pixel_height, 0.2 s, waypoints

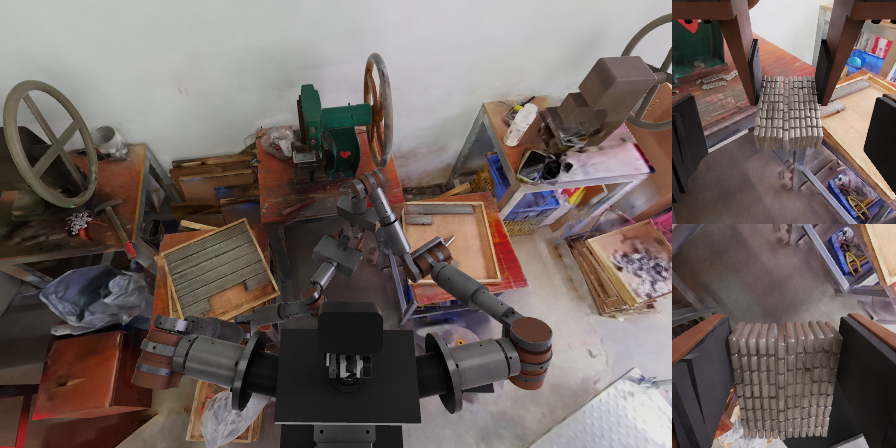R 85 1149 609, 7 99 11, 87 -1 -49, 41. L 53 1132 553, 44 35 82, 88 0 -47, 68. Camera 1508, 0 88 47, 100 0 0

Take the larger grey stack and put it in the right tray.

R359226358500499500459 L342243405499500500504
